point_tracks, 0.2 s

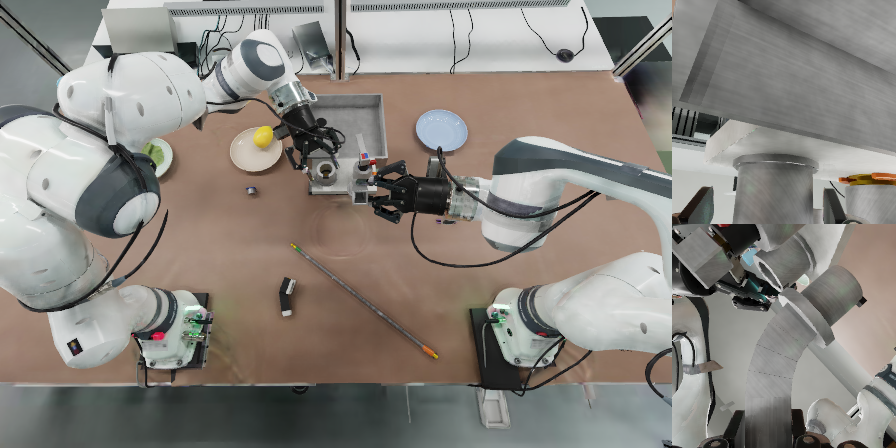R 55 -71 610, -97 -11 23, 2 87 49, 31. L -28 -136 748, 43 88 22, 86 -47 21, 70. Camera 937, -1 -35 -94
0: (419.1, 195.6, 0.582)
1: (361.9, 179.9, 0.598)
2: (361.4, 201.7, 0.623)
10: (304.8, 129.6, 0.721)
11: (339.8, 165.4, 0.757)
12: (310.4, 180.2, 0.739)

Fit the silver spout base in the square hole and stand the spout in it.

0: (418.5, 195.0, 0.581)
1: (361.1, 186.0, 0.604)
2: (360.9, 194.7, 0.614)
10: (301.4, 121.5, 0.717)
11: (336.7, 157.9, 0.753)
12: (307.1, 172.5, 0.734)
